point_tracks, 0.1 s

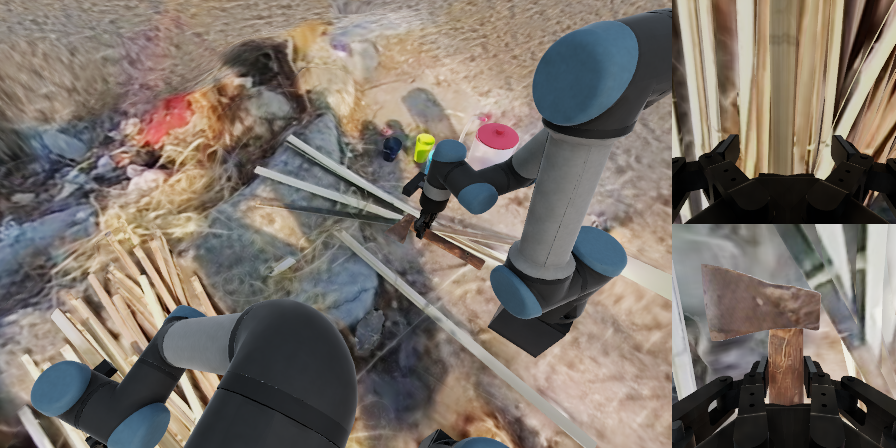R 263 18 1105, -5 68 73, 63 -54 56, 29. L -408 420 779, 2 62 79, 62 -63 47, 85. Camera 1042, 0 -60 -80
0: (433.4, 201.0, 1.018)
1: (419.4, 234.7, 1.091)
2: (427.5, 225.6, 1.119)
10: (114.9, 410.2, 0.684)
11: (163.7, 401.5, 0.803)
12: (120.7, 445.1, 0.754)

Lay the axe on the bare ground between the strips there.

0: (446.9, 209.0, 1.003)
1: (433.6, 239.9, 1.084)
2: (436.9, 236.0, 1.096)
10: (115.1, 410.3, 0.684)
11: (163.8, 401.5, 0.804)
12: (120.8, 445.1, 0.754)
